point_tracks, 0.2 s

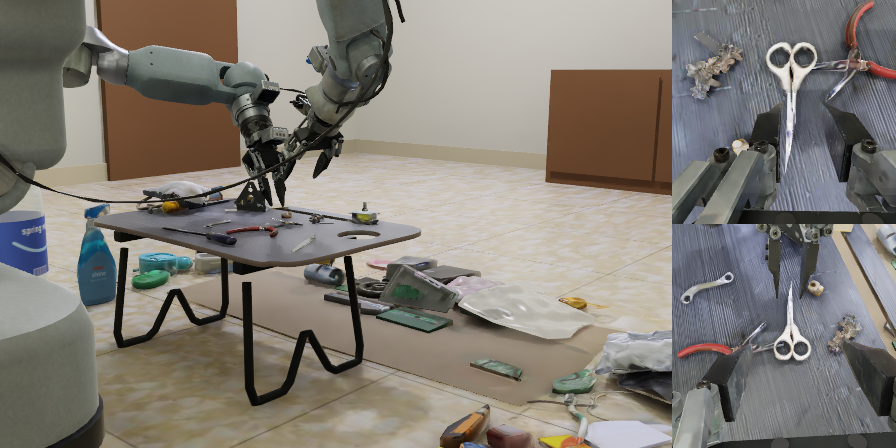R -67 -90 1464, -35 65 67, 83 -12 55, 65. L -118 -45 1548, 26 86 -45, -82 -5 -57, 25. Camera 295, 0 -98 -19
0: (322.1, 128.8, 1.383)
1: (280.3, 177.7, 1.441)
2: (319.3, 174.0, 1.488)
10: (262.8, 151.6, 1.601)
11: (266.3, 200.4, 1.535)
12: (286.1, 201.9, 1.561)

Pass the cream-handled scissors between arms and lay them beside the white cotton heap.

0: (322.2, 128.9, 1.383)
1: (280.2, 177.8, 1.441)
2: (319.7, 174.0, 1.488)
10: (265.7, 151.8, 1.600)
11: (268.3, 201.0, 1.534)
12: (288.2, 202.5, 1.559)
